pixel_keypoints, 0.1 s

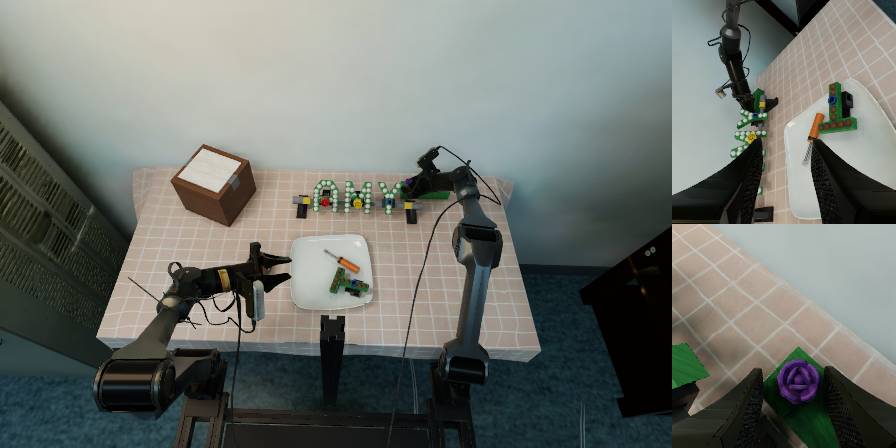R 239 -128 1234, -52 -4 86, 71 -58 40, 43. L -120 106 895, 87 -13 48, -3 95 30, 34. Camera 1019, 2 -54 -84

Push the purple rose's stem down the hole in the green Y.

R599438500565449500579431502 L400581500450584501450549499
